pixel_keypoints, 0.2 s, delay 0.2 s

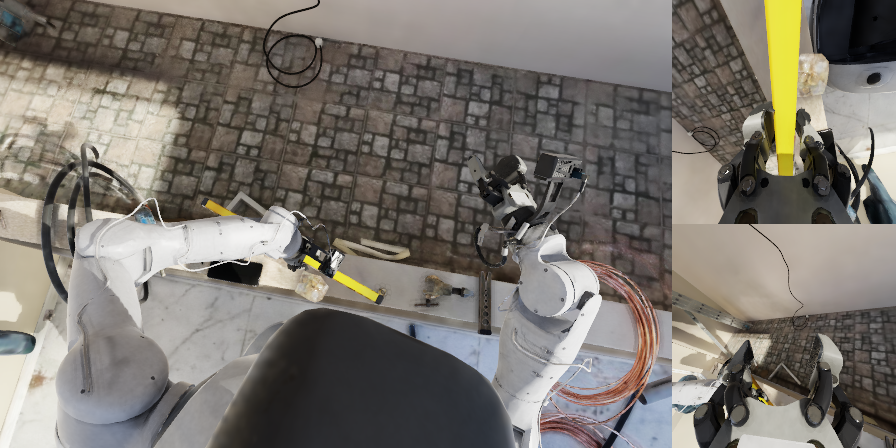R 272 -114 710, -28 -87 41, 86 -4 50, 78. L -77 100 1096, 25 34 91, -49 85 -18, 26. Camera 1214, 0 -25 -97

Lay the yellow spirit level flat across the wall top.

R652498554607415551636422556 L465525499478551499480541497
